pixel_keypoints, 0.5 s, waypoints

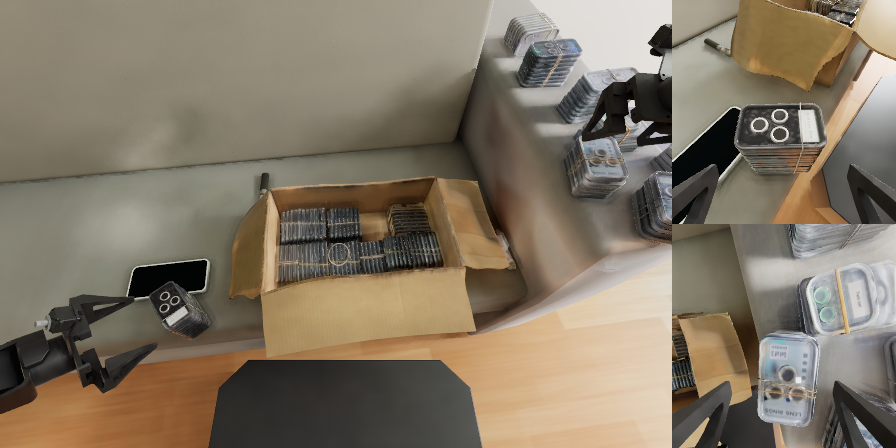R 426 -134 453, 3 24 97, 99 10 -5, 79. L -343 173 517, 66 -22 72, 65 66 -39, 99. Base. Camera 644, 0 -51 -86

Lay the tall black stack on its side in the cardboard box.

R866284501745363502817372500 L210706500317691500291610500 B500500500
